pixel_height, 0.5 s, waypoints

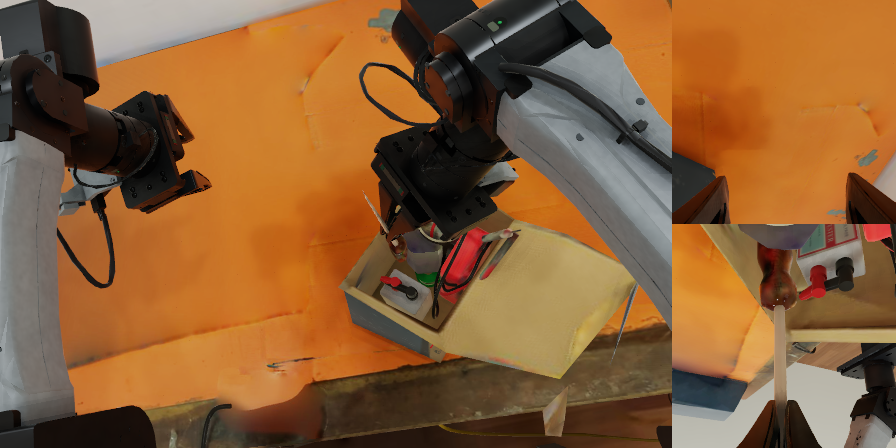R -42 491 163, -52 82 -24, 54 10 -84, 6. L -270 502 258, 16 95 27, -31 -21 93, 59. Camera 713, -19 93 32, 98 20 0

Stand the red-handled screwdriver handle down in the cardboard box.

R390232191493501490494 L191163211500500500501
